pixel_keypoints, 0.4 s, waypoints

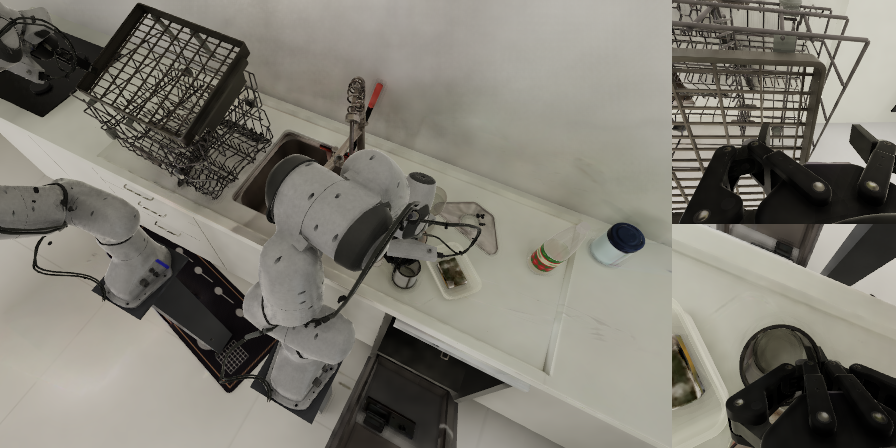R 189 139 1158, -9 74 66, -99 -13 2, 7. L -764 -477 1128, 22 6 97, -88 -41 22, 89. Camera 1370, 0 -51 -86

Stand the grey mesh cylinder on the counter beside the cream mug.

R568524500562566501557564501 L213236500237258501265277499
